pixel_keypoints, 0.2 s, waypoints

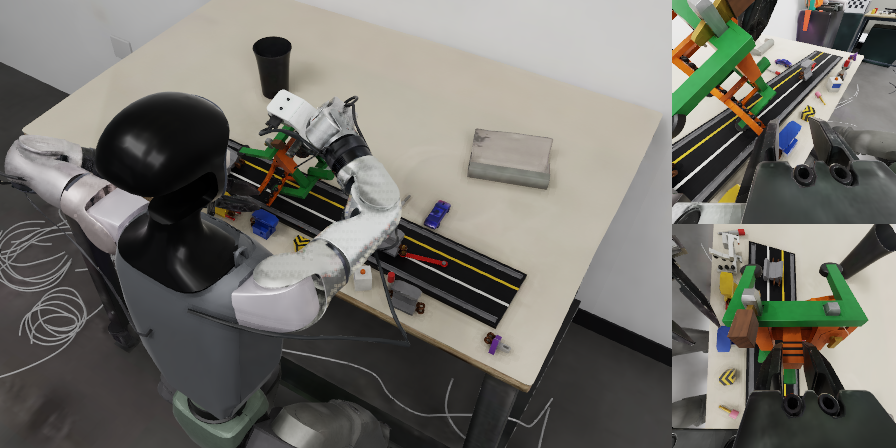R -59 -130 1181, -34 14 93, 54 -78 32, 18. L -141 -44 1171, 90 23 36, 9 72 -68, 32. Camera 923, 0 -68 -73

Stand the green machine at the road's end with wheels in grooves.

R491347479474388487478373481 L350436500419480498418445501
